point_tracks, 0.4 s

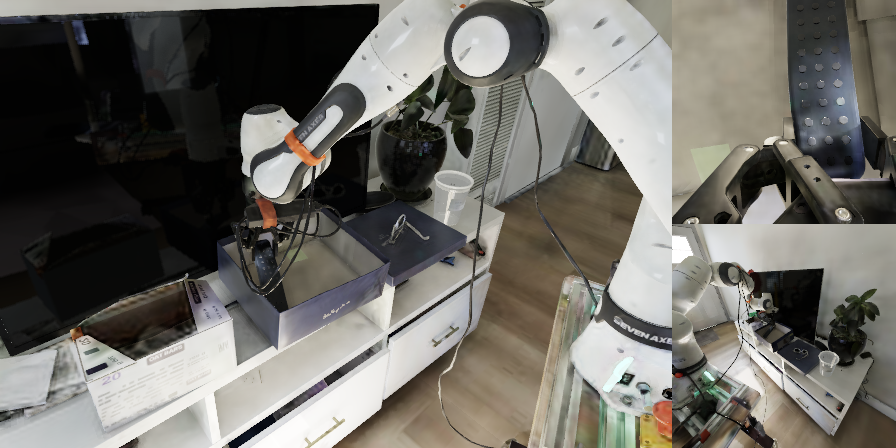R -167 68 1023, -9 83 54, -91 15 -39, 49. Camera 918, 5 -85 -53
0: (263.9, 209.0, 0.958)
1: (277.9, 250.8, 1.036)
2: (248.9, 256.1, 1.009)

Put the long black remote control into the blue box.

0: (260.0, 225.9, 1.006)
1: (267.5, 266.5, 1.076)
2: (254.6, 269.3, 1.063)
